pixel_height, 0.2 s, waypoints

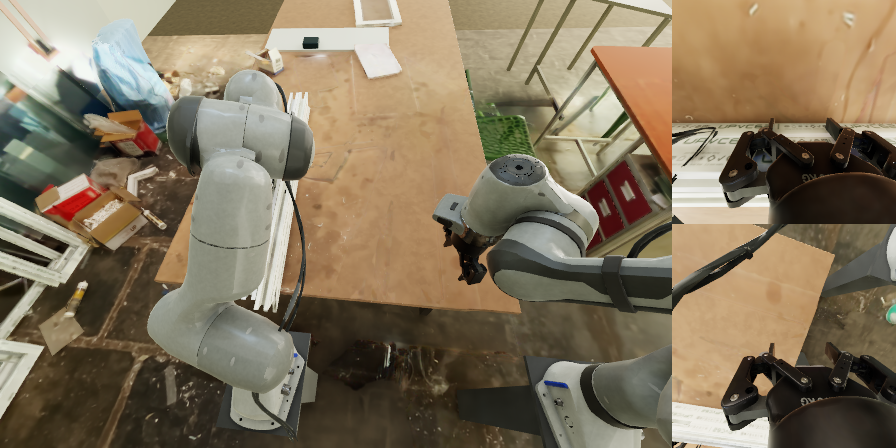R 266 658 286, 5 100 1, 18 0 -98, 88. L -274 821 707, 10 99 -1, 6 0 100, 88. Camera 838, -4 85 52, 100 4 0

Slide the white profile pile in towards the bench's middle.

R454262180500500500500 L290181017499497499500
